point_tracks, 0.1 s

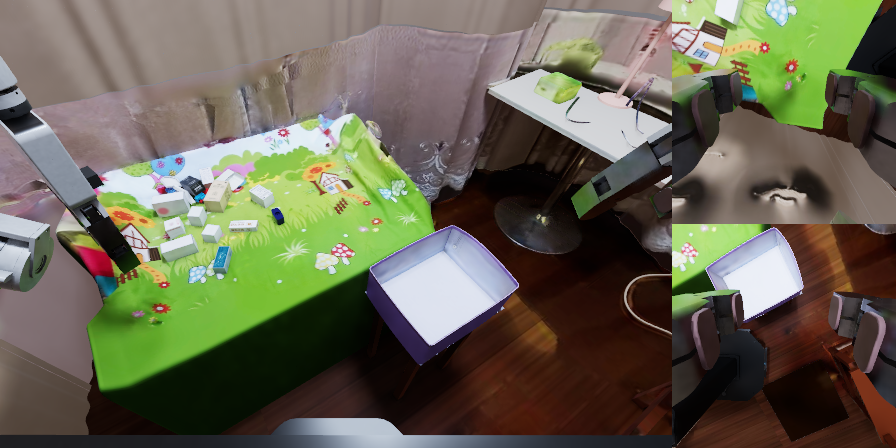R 407 -26 450, -2 44 90, 100 2 2, 101. L -435 52 632, 2 72 69, 75 45 -49, 102. Base. Head 0 48. Camera 714, 0 -67 -74
0: (718.6, 151.1, 0.342)
1: (582.5, 205.0, 0.449)
2: (667.2, 206.7, 0.451)
10: (80.9, 203.9, 0.548)
11: (129.3, 266.2, 0.602)
12: (103.7, 235.9, 0.661)
base: (0.000, 0.000, 0.000)
head: (0.000, 0.846)

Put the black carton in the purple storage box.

10: (81.0, 203.9, 0.548)
11: (129.3, 266.2, 0.602)
12: (103.7, 235.9, 0.661)
base: (0.002, 0.003, -0.019)
